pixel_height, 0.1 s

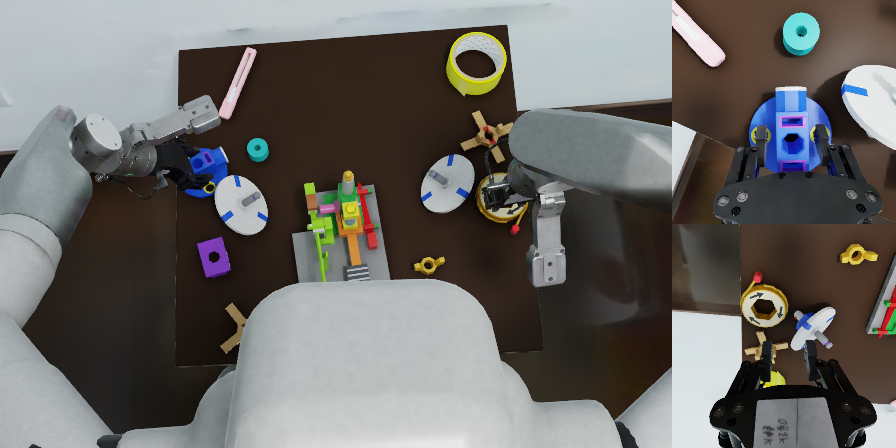R 238 1098 357, 1 100 9, -98 2 -18, 29. L -221 1248 467, 44 86 24, 48 0 -88, 43. Camera 1291, 0 96 28, 100 0 0

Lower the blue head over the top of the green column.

R509201193500500500501 L197165042500500500469
